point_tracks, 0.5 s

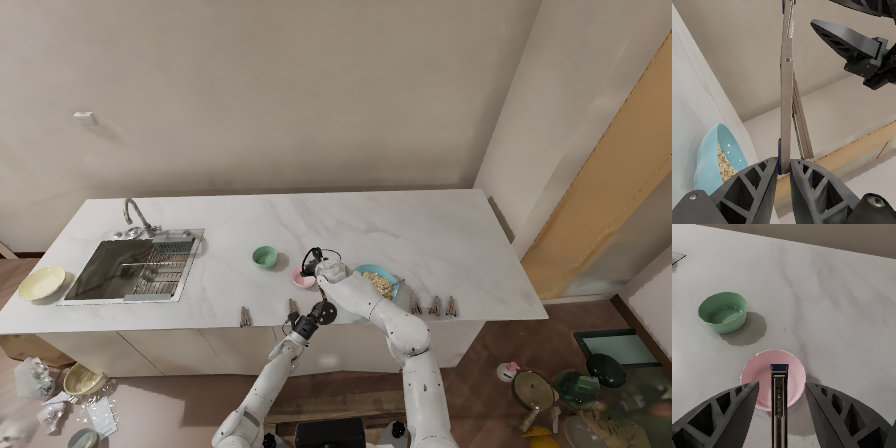R -90 156 1277, -32 -4 95, 91 -30 30, 31. L -44 307 1269, 56 -73 38, 17 -35 -92, 7. Camera 1250, -2 -69 -72
0: (321.8, 268.6, 1.163)
1: (307.3, 265.5, 1.269)
2: (319.2, 261.1, 1.284)
10: (306.7, 328.1, 1.224)
11: (325.4, 301.6, 1.257)
12: (324.4, 302.4, 1.282)

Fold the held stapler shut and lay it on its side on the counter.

0: (319.3, 268.5, 1.195)
1: (304.9, 263.6, 1.300)
2: (316.1, 259.4, 1.314)
10: (306.7, 328.0, 1.223)
11: (325.2, 301.6, 1.260)
12: (324.5, 302.3, 1.278)
